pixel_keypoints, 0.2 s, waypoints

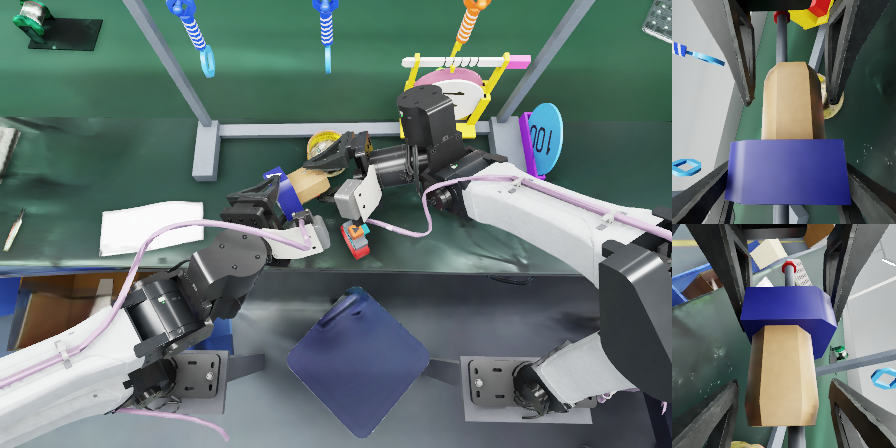R -26 -66 587, -95 14 29, -30 -73 -61, 57. L -82 -37 573, 33 -69 64, 29 72 63, 60. Camera 715, -2 -30 -95

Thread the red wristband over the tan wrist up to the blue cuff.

R588404460514458468499392456 L408553500451478479441447523
